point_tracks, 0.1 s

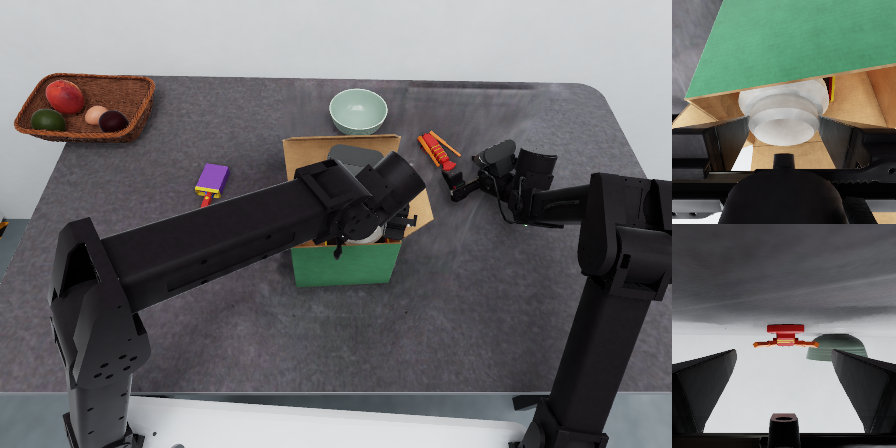R 278 -127 894, -46 -42 78, -87 41 -28, 85. L 38 -18 670, 8 -6 100, -98 -16 7, 72. Camera 717, 3 -53 -85
0: (502.6, 186.0, 0.800)
1: (478.6, 158.6, 0.909)
2: (442.0, 176.0, 0.879)
10: (357.1, 215.9, 0.550)
11: (331.9, 208.8, 0.673)
12: (386.1, 217.7, 0.667)

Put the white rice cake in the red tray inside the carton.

0: (502.6, 186.0, 0.800)
1: (478.7, 158.6, 0.909)
2: (441.9, 176.1, 0.879)
10: (358.4, 213.0, 0.566)
11: (342.1, 215.8, 0.687)
12: (371.7, 219.6, 0.685)
